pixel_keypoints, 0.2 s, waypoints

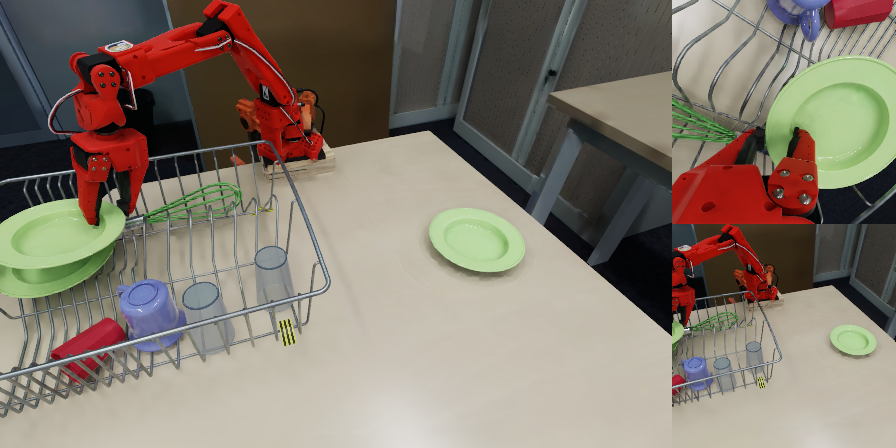R -268 -14 458, -14 84 52, -64 33 -69, 21. Camera 382, 1 -75 -66

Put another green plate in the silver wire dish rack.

R246338511274485492256492525
